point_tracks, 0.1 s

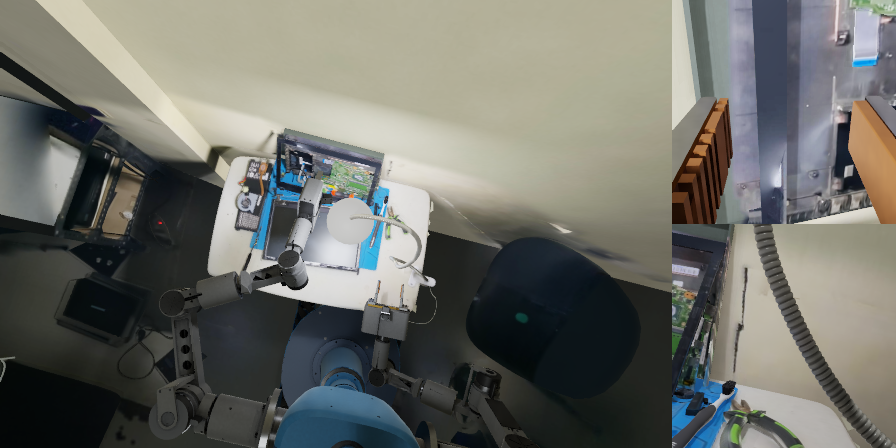R 166 191 1180, 13 -99 -10, 96 15 -23, 65. L -49 -129 1123, 22 -76 62, -12 61 79, 30. Camera 1329, 0 -16 -99
0: (385.0, 324.6, 1.192)
1: (376.8, 284.3, 1.190)
2: (404.4, 289.3, 1.171)
10: (308.2, 209.7, 1.049)
11: (318.4, 185.3, 1.143)
12: (320.0, 173.2, 1.103)

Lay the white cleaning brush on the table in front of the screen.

0: (376.7, 312.4, 1.206)
1: (369.8, 272.0, 1.231)
2: (395.8, 276.4, 1.220)
10: (308.2, 209.7, 1.049)
11: (318.5, 185.2, 1.143)
12: (320.0, 173.4, 1.104)
